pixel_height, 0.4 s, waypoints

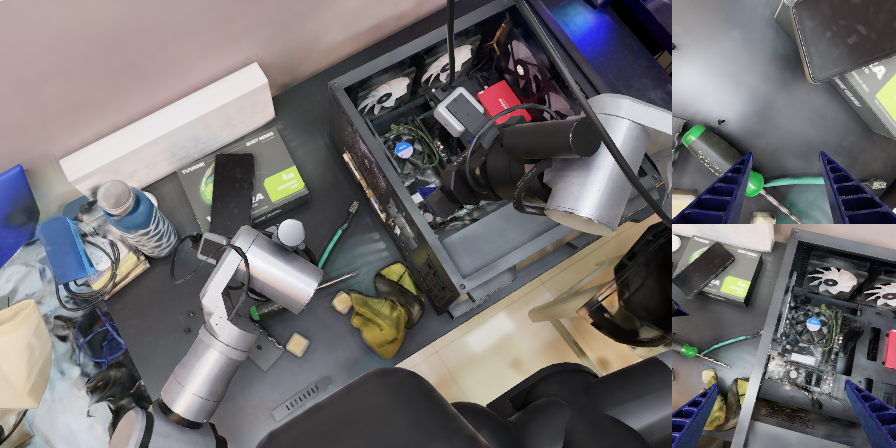R 154 762 326, -39 83 39, 71 0 70, 103. L -114 1004 250, -15 94 29, 30 -24 92, 58. Camera 1095, 0 95 30, 100 0 0

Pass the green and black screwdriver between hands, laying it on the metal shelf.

L287283084493456483500
